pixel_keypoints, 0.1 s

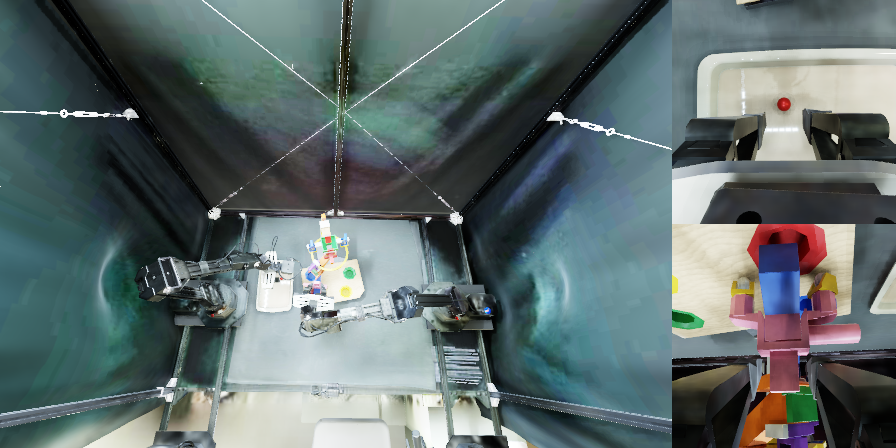R -77 248 1127, 4 -32 95, -99 -11 0, 30. L -249 225 1213, 24 44 87, 0 89 -45, 29. Camera 1240, 2 -44 -90

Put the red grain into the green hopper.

R477619500488593500474591500 L431566506443589503444569508
